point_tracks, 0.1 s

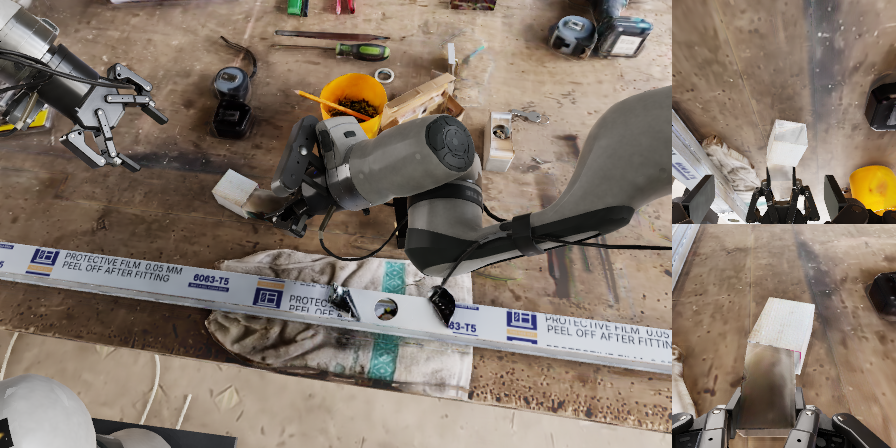R -100 -29 771, -67 17 73, 26 -86 44, 45. L -280 -119 701, 59 50 63, 29 -86 41, 89. Camera 698, -5 -45 -89
0: (322.9, 190.4, 0.684)
1: (270.7, 222.9, 0.756)
2: (282.9, 190.8, 0.785)
10: (79.0, 92.8, 0.625)
11: (168.8, 119.1, 0.723)
12: (136.0, 175.6, 0.678)

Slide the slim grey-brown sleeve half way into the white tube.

0: (309.3, 185.2, 0.689)
1: (264.3, 206.0, 0.774)
2: (269.5, 193.8, 0.784)
10: (79.0, 92.8, 0.625)
11: (168.8, 119.2, 0.723)
12: (136.0, 175.6, 0.678)
